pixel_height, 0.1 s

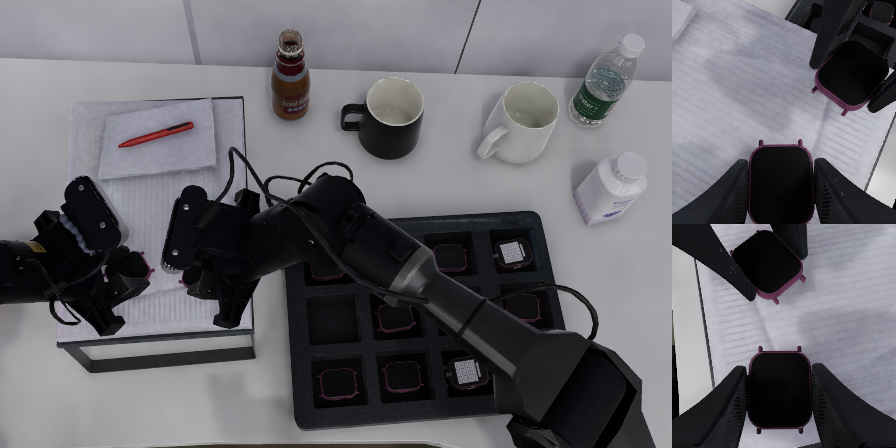R -103 742 275, -56 83 6, 12 0 99, 38. L -186 747 276, 46 83 32, 57 0 -82, 38. Camera 933, 5 91 41, 100 -6 0

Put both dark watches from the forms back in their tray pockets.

R240272192500498492489 L138265203498504504490
